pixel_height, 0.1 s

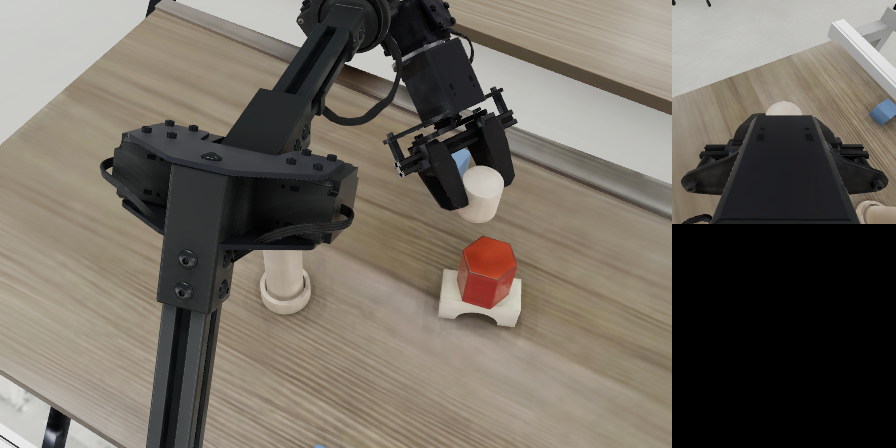R 97 453 385, 41 60 -69, -84 -4 -54, 28. Camera 583, 0 79 61, 100 0 0

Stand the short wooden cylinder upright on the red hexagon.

R484201120499505497489
